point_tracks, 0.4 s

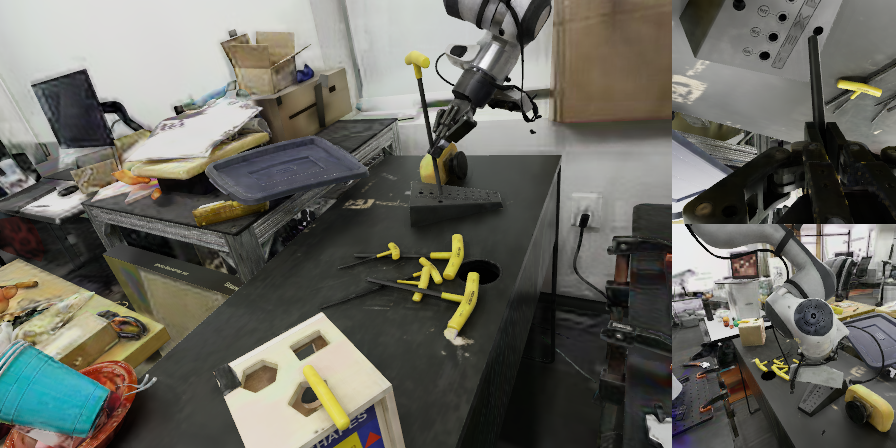R 207 -152 861, -49 84 23, 20 36 -91, 10. Camera 463, -22 -86 -47
0: (468.1, 98.2, 0.834)
1: (432.5, 149.3, 0.875)
2: (438.7, 152.2, 0.848)

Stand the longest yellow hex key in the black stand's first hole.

0: (460.7, 93.9, 0.849)
1: (425.5, 143.8, 0.887)
2: (429.6, 146.1, 0.869)
